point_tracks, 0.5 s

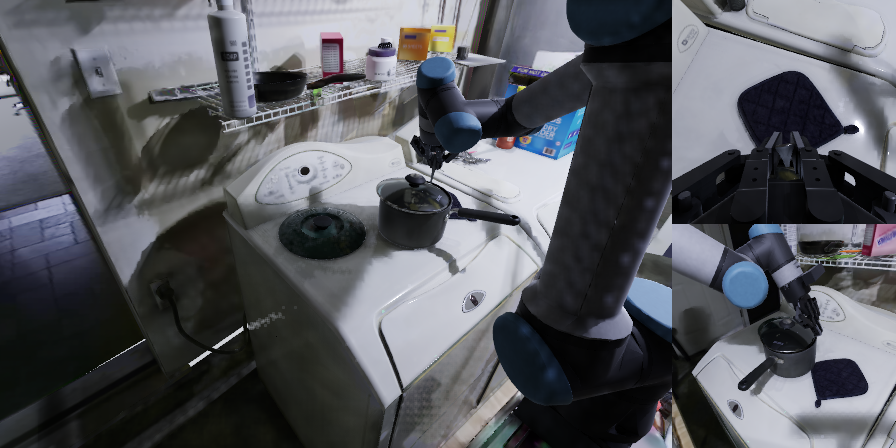R 270 -167 926, 25 47 85, 85 31 -42, 12. Camera 567, 1 -82 -58
0: (435.4, 131.3, 0.824)
1: (429.7, 161.1, 0.932)
2: (441.2, 163.9, 0.919)

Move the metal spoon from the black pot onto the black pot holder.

0: (442.2, 97.5, 0.794)
1: (437.6, 132.6, 0.900)
2: (445.2, 134.2, 0.891)
